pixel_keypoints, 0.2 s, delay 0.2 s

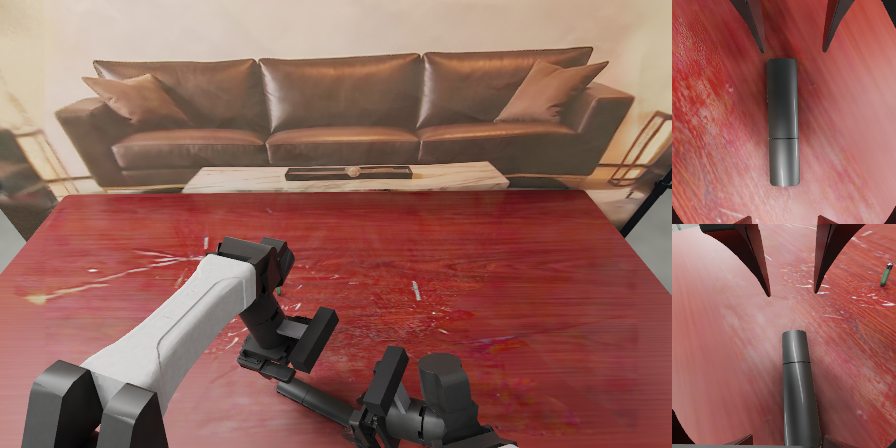R 33 326 610, -80 9 60, 46 -55 70, 58. L -107 239 639, 29 79 54, -44 61 -65, 53. Camera 703, 0 -73 -69

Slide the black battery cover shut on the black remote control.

R585803496506802497525741486 L409635492428727497449677491
